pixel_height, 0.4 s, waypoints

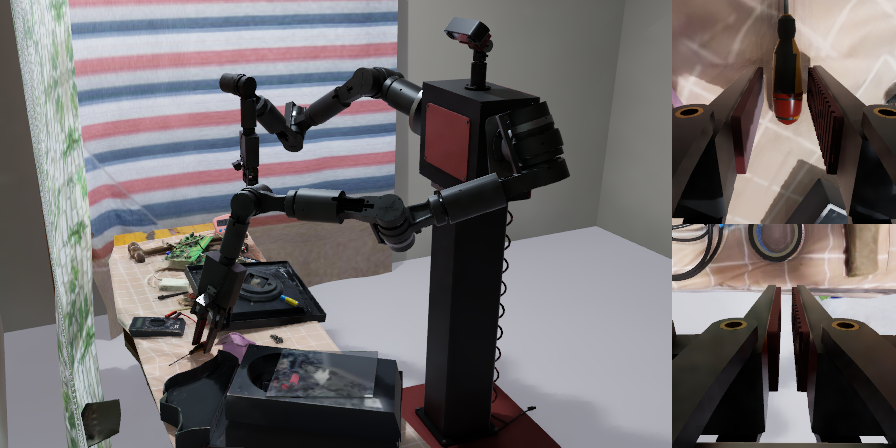R -263 714 2154, -1 100 0, -32 0 95, 6. L -311 844 1507, -31 95 1, -80 -27 54, 27. Camera 867, 0 34 94, 100 0 0

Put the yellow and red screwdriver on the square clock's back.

R251202153500500500502 L202343021500501500494
